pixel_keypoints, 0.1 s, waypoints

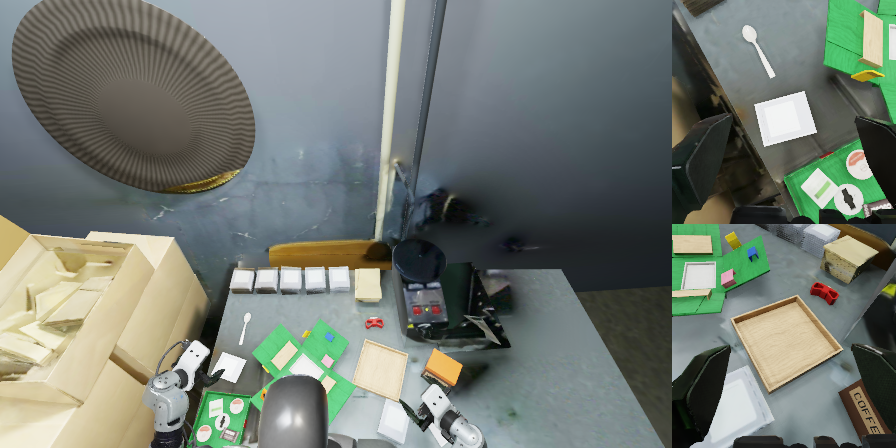R 207 440 825, -54 -22 81, 77 -53 36, 82. L -349 385 866, 32 4 95, 83 47 -30, 82. Camera 1071, 1 -66 -75

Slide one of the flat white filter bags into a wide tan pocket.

R617790501572791505586734507 L357697564392716546379670557
